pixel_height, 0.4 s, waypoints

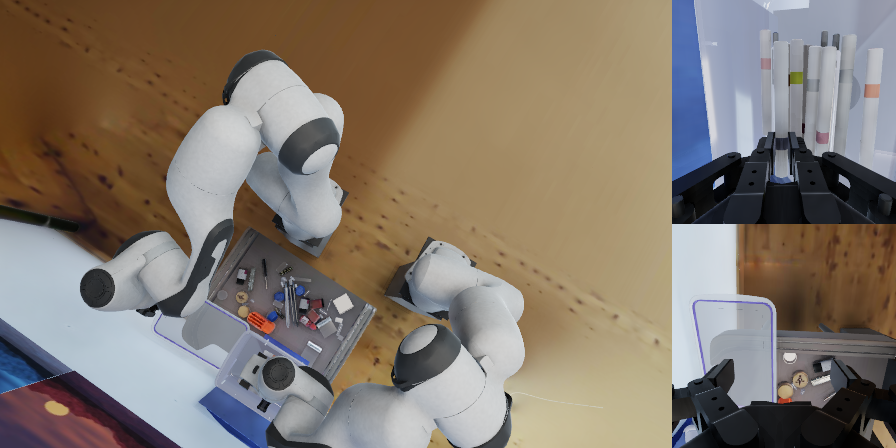R -420 1034 -3, 0 100 0, 50 0 87, 85. L -179 1188 -292, -18 93 -34, 47 38 80, 11. Camera 1259, 0 99 16, 100 0 0

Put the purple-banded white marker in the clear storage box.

R173288225500500500501 L270394061497498501514
